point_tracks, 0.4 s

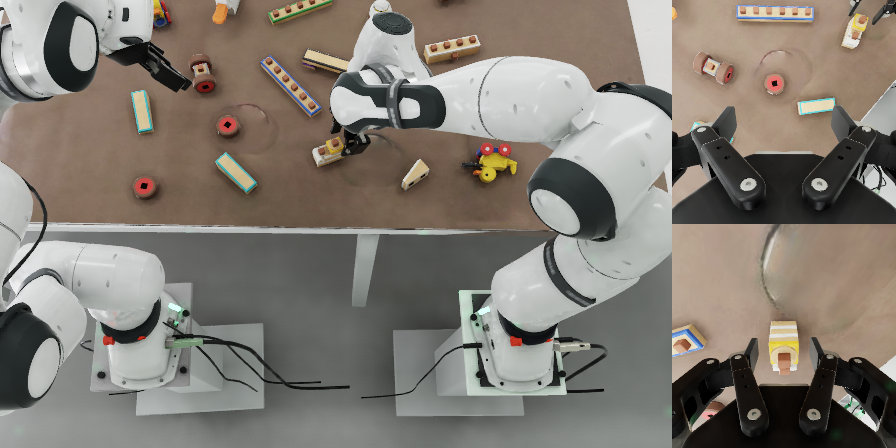R 10 -179 1254, -24 45 86, 36 86 -35, 57. L -290 -275 1038, 34 13 93, 64 69 -33, 88. Camera 1153, 0 -36 -93
0: (355.5, 107.2, 1.151)
1: (334.2, 127.1, 1.268)
2: (347.3, 156.2, 1.241)
10: (129.2, 43.0, 0.926)
11: (191.0, 89.5, 1.020)
12: (158.2, 53.1, 1.056)

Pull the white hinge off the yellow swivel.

0: (354.3, 108.4, 1.152)
1: (332.8, 128.2, 1.269)
2: (346.4, 157.5, 1.242)
10: (129.3, 43.1, 0.926)
11: (191.0, 89.7, 1.020)
12: (158.2, 53.3, 1.056)
